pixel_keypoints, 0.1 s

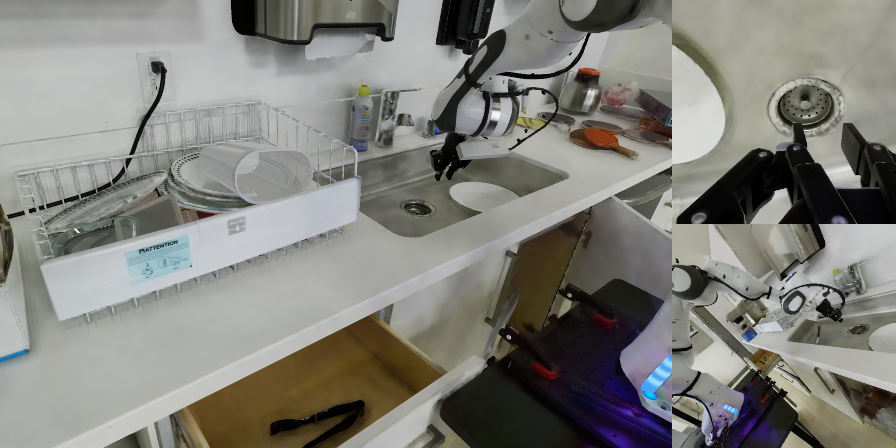R 307 -138 1256, -15 65 74, -95 11 -29, 33. Camera 499, 7 -86 -50

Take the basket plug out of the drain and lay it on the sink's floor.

R614389538608435537590437535
